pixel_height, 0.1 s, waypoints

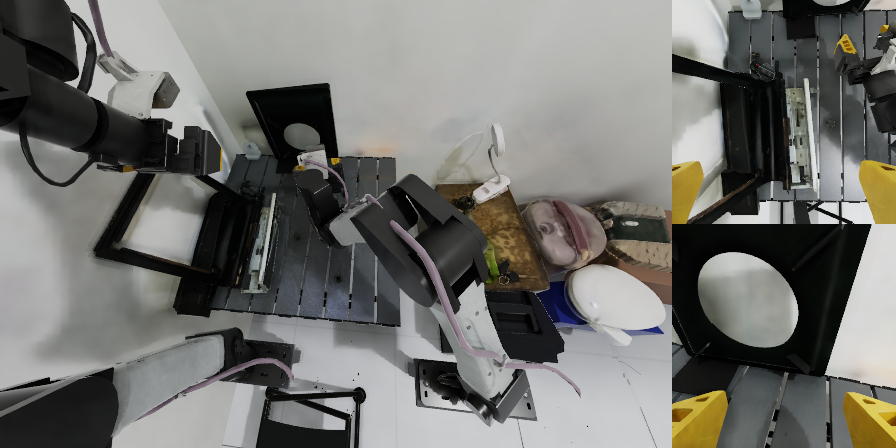R -80 488 443, -10 18 98, 99 -7 11, 70. L -259 263 260, 3 89 46, 100 1 -8, 94. Camera 580, -6 88 47, 100 7 0

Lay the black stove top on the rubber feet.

R323154106506508503499 L181161318500500500500
